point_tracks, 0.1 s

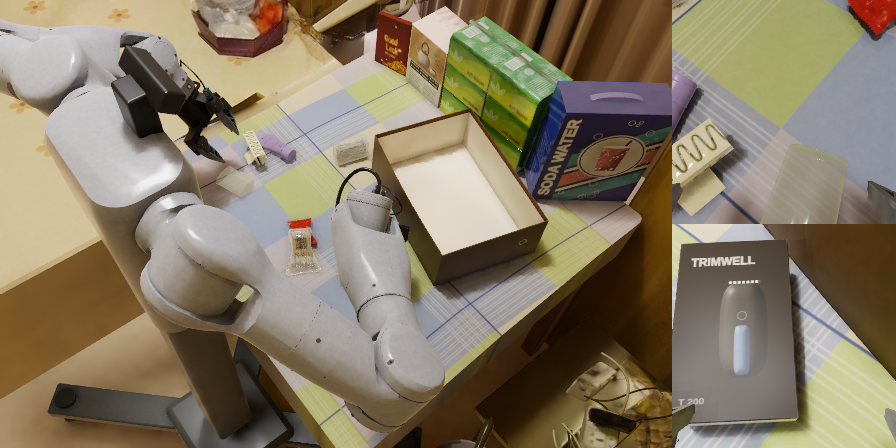R 81 13 1308, 15 7 99, 96 23 -16, 82. L -240 -171 1408, 53 58 62, -26 81 -52, 83. Camera 1174, 0 -57 -82
0: (369.7, 226.4, 1.190)
1: (351.6, 224.8, 1.317)
2: (399.9, 236.3, 1.300)
10: (190.3, 108.9, 1.334)
11: (218.7, 164.0, 1.381)
12: (235.0, 129.3, 1.435)

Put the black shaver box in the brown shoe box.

0: (359.7, 215.9, 1.226)
1: (340.3, 215.5, 1.351)
2: (387.9, 224.4, 1.339)
10: (177.1, 112.6, 1.347)
11: (201.7, 169.0, 1.391)
12: (222.1, 135.9, 1.446)
